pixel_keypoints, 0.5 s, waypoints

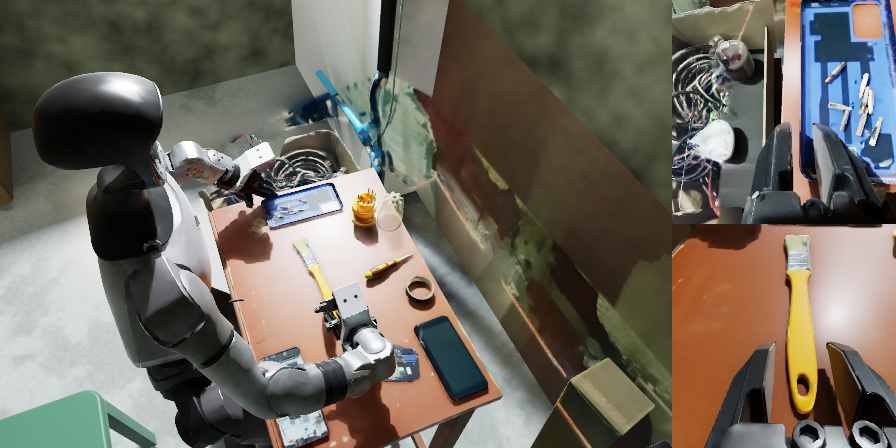R -2 147 1013, -39 -35 85, 90 -33 28, 33. L -134 -70 1169, 63 24 74, 33 78 -53, 13. Camera 913, 0 -61 -79

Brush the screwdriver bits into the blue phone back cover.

R541670413492624419526603423 L369398446420439447415416452
